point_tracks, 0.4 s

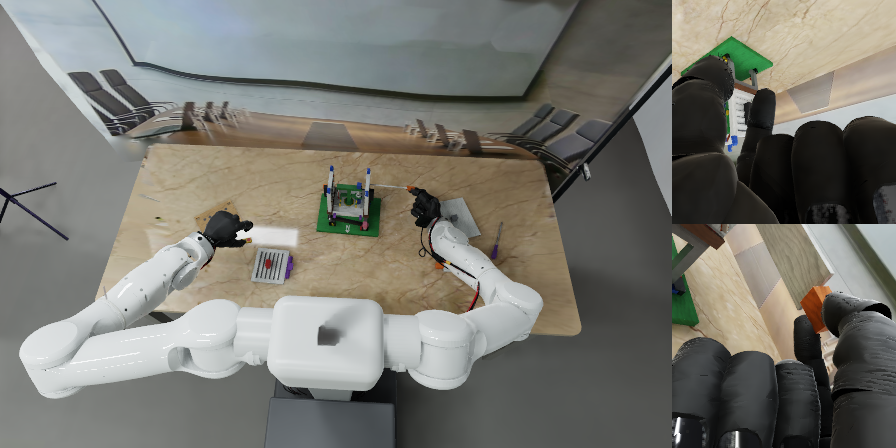R 258 -116 1360, -41 -91 -10, 2 10 -100, 14, tips 13 -133 184, 13 -157 184, -3 -130 114, 11 -124 105, 25 -126 96. L -266 36 1195, 46 36 81, 22 -93 30, 25, tips -15 140 200, -14 163 188, -25 138 99, -4 131 97, 12 130 94. Camera 1308, -1 -47 -88
0: (426.8, 221.9, 1.371)
1: (411.9, 189.4, 1.376)
2: (414.0, 189.6, 1.343)
3: (0.013, -0.133, 0.184)
4: (0.013, -0.157, 0.184)
5: (-0.003, -0.130, 0.114)
6: (0.011, -0.124, 0.105)
7: (0.025, -0.126, 0.096)
10: (217.5, 221.0, 1.097)
11: (247.9, 228.9, 1.201)
12: (243.6, 243.3, 1.188)
13: (-0.015, 0.140, 0.200)
14: (-0.014, 0.163, 0.188)
15: (-0.025, 0.138, 0.099)
16: (-0.004, 0.131, 0.097)
17: (0.012, 0.130, 0.094)

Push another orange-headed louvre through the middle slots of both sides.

0: (422.7, 221.3, 1.372)
1: (408.2, 188.9, 1.370)
2: (409.4, 189.0, 1.350)
4: (0.013, -0.158, 0.185)
7: (0.025, -0.127, 0.096)
10: (217.5, 221.1, 1.098)
11: (248.0, 228.7, 1.202)
12: (243.5, 243.6, 1.188)
13: (-0.014, 0.140, 0.200)
14: (-0.013, 0.162, 0.187)
